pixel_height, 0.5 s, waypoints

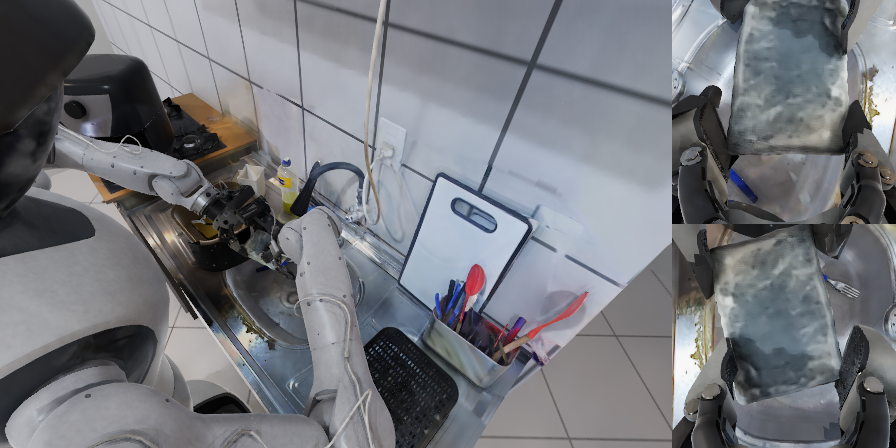R -150 628 521, -45 74 50, 68 -8 73, 76. L -202 642 551, 78 50 -38, -44 1 -90, 79. Camera 809, 0 72 69, 100 -1 0

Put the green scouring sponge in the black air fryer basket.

R275247183500500500534 L256243167499500500491
